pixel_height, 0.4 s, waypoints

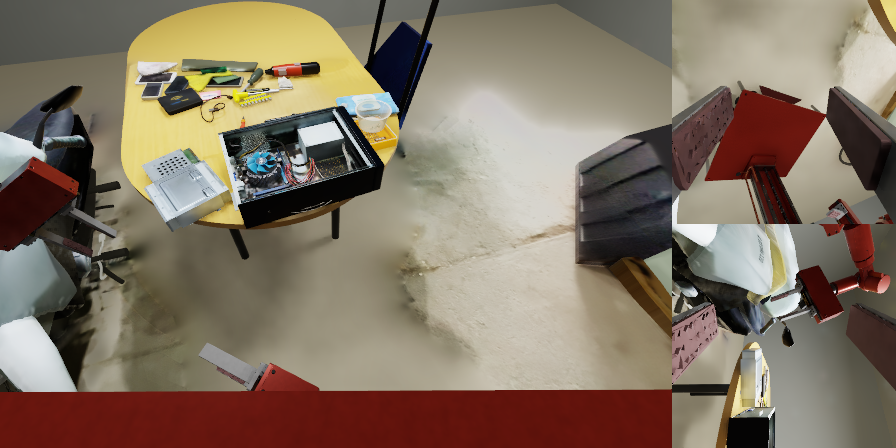R -181 531 130, -91 -1 42, 1 -100 -1, 79. L -476 537 358, 45 89 4, 79 -42 45, 56. Base. Head 0 53. Camera 655, 0 80 60, 100 -1 0

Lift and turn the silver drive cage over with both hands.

R219361123500500500498 L097241118500500500499 B520501488 E500499
